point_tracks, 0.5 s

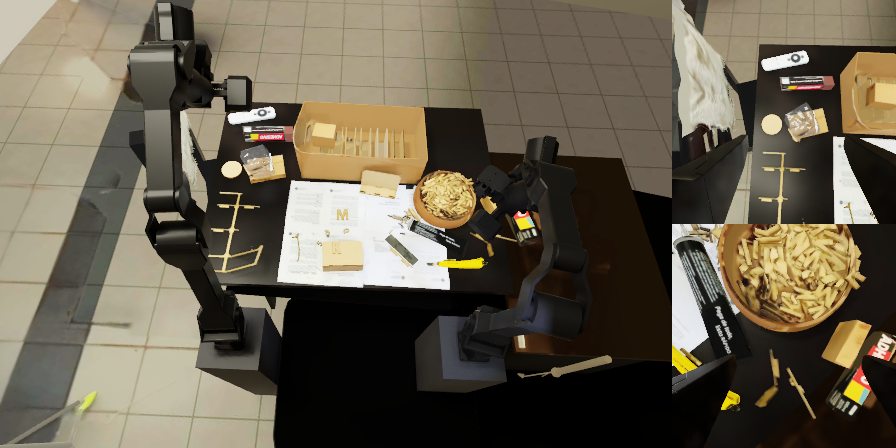R 359 -38 937, -13 14 98, 68 -71 19, 86. L -248 -244 799, 0 -10 99, 100 2 0, 67. Camera 934, 1 -46 -89
0: (518.3, 197.4, 0.819)
1: (475.0, 223.8, 0.927)
2: (502.6, 192.3, 0.947)
10: (190.4, 87.9, 0.680)
11: (233.7, 102.4, 0.799)
12: (190.2, 101.6, 0.799)

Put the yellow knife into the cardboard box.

0: (519.1, 217.0, 0.852)
1: (480.7, 253.1, 0.940)
2: (489.4, 215.5, 0.983)
10: (190.4, 87.9, 0.680)
11: (233.6, 102.4, 0.799)
12: (190.3, 101.6, 0.799)
